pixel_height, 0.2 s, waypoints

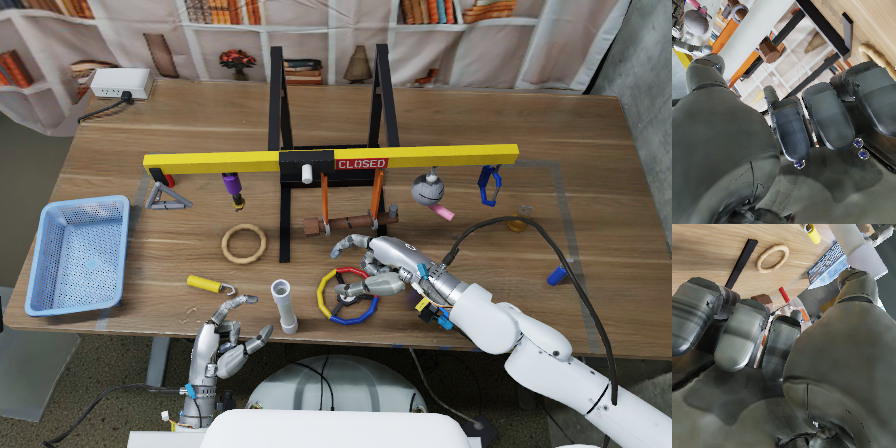R 10 809 360, -79 61 -9, 8 -4 -100, 53, tips -60 -130 238, -60 -194 237, -27 -142 137, -6 -144 132, 16 -145 128. L -138 886 306, 87 0 49, -49 0 87, 51, tips -52 140 228, -53 202 229, -21 153 127, -1 156 123, 20 157 118. Camera 1015, 0 87 50, 100 0 0

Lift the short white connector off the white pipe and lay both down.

R326273221505491494501 L261317129499501500499t500499500i500501500
